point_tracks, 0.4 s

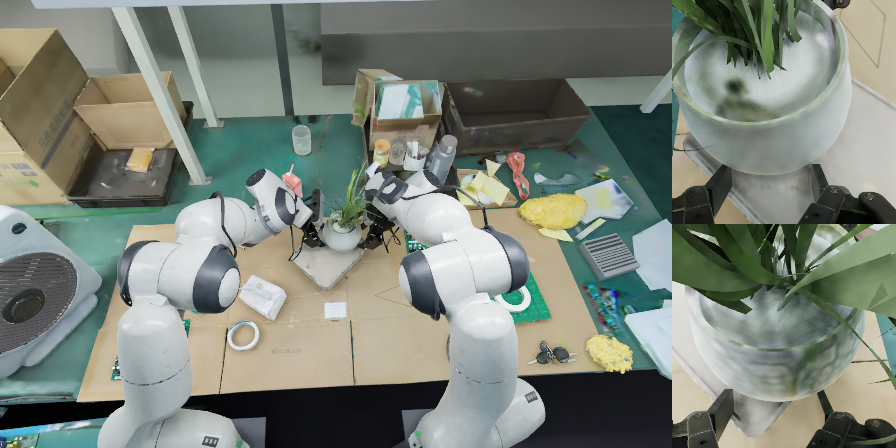R 86 45 1301, -51 47 72, 1 -83 55, 70. L -45 40 1302, 50 49 71, -2 83 -56, 69. Camera 1210, 0 -56 -83
0: (382.5, 220.3, 1.215)
1: (361.7, 248.8, 1.276)
2: (361.0, 226.2, 1.326)
10: (303.0, 218.1, 1.216)
11: (322.3, 247.2, 1.277)
12: (323.3, 224.9, 1.327)

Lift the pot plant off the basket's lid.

0: (376.2, 217.9, 1.195)
1: (355.6, 247.0, 1.257)
2: (355.4, 224.2, 1.307)
10: (308.3, 215.9, 1.196)
11: (327.6, 245.7, 1.257)
12: (328.5, 222.9, 1.307)
